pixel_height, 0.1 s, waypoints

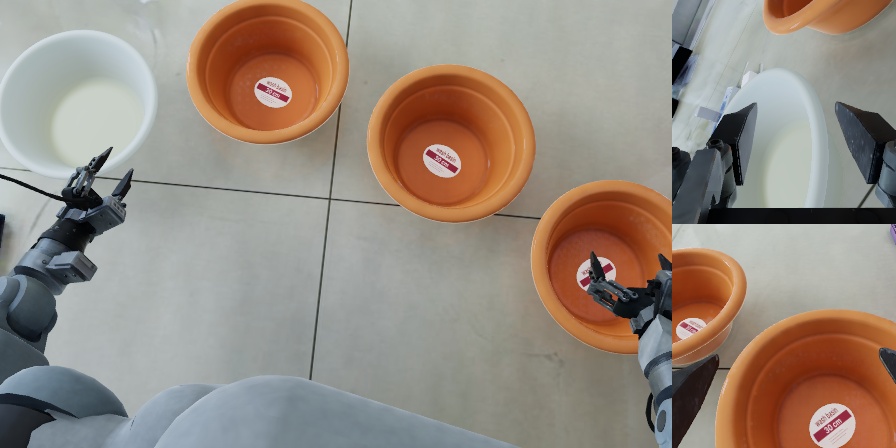R 433 950 194, 2 55 84, 100 2 -3, 101. L -364 1029 365, 29 37 88, 45 76 -47, 51. Camera 1196, 0 97 24, 100 0 0

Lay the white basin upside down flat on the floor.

L093181151511501518499
